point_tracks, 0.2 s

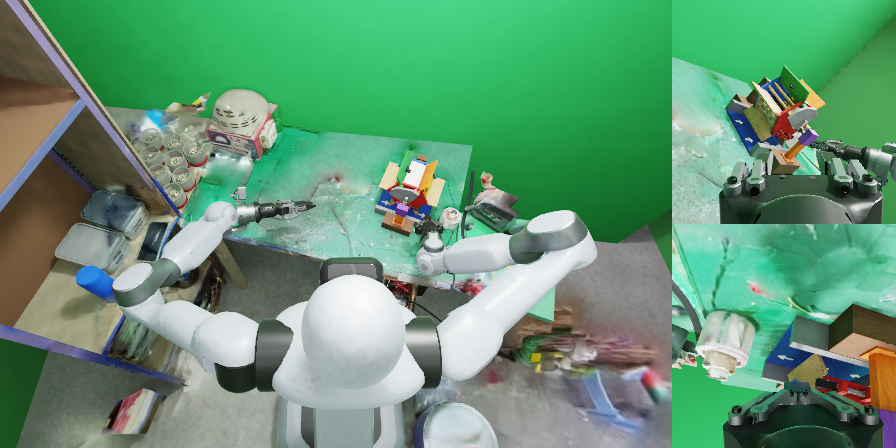R 326 -29 1344, 13 -45 88, -99 1 15, 0. L -84 -65 1259, 96 -14 25, 27 25 -93, 49. Camera 1247, 1 -48 -88
0: (429.5, 231.8, 1.238)
1: (429.4, 216.0, 1.343)
2: (423.7, 216.0, 1.346)
10: (275.6, 209.4, 1.230)
11: (313.4, 206.8, 1.227)
12: (309.1, 202.7, 1.291)

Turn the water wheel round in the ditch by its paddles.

0: (430.4, 230.0, 1.242)
1: (430.3, 214.4, 1.346)
2: (424.6, 214.5, 1.349)
10: (275.6, 209.5, 1.230)
11: (313.5, 206.9, 1.227)
12: (309.1, 202.8, 1.292)
